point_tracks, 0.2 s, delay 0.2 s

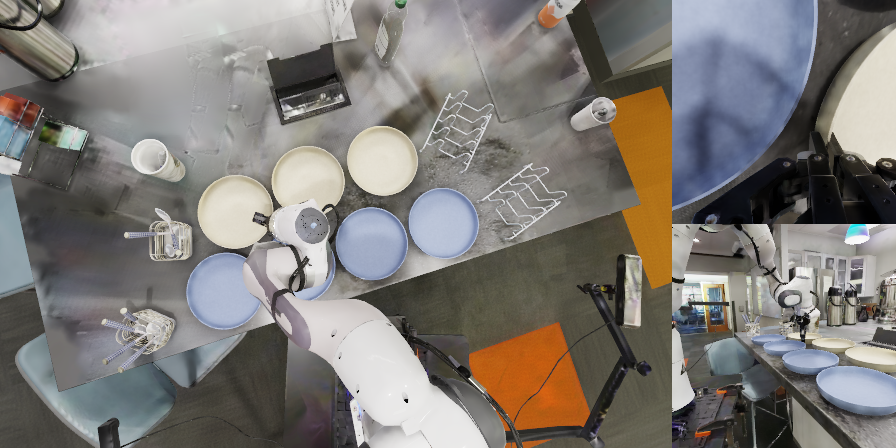R -190 1 951, -42 0 91, -85 -33 -40, 7. Camera 988, 6 -9 -99
0: (281.3, 224.6, 0.842)
1: (274.1, 226.0, 0.956)
2: (265.4, 223.0, 0.945)

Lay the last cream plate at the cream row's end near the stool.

0: (282.5, 217.3, 0.843)
1: (273.4, 216.9, 0.955)
2: (267.0, 214.4, 0.946)
